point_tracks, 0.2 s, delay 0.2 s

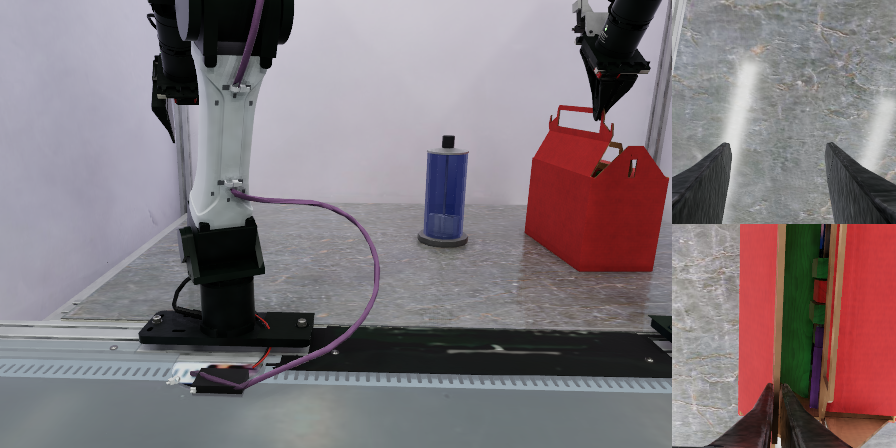R 429 -187 830, -2 63 78, 100 -1 3, 2. L -236 -148 809, -14 58 80, 98 -5 21, 44. Camera 300, 0 -96 -26
0: (632.5, 43.7, 0.736)
1: (591.0, 109.8, 0.830)
2: (604.4, 109.8, 0.830)
10: (181.0, 69.4, 0.713)
11: (209.2, 131.0, 0.816)
12: (167.8, 131.4, 0.803)

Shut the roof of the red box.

0: (638.9, 65.7, 0.749)
1: (603.6, 129.5, 0.841)
2: (615.5, 128.3, 0.841)
10: (180.9, 69.4, 0.713)
11: (209.4, 131.0, 0.816)
12: (167.7, 131.4, 0.803)
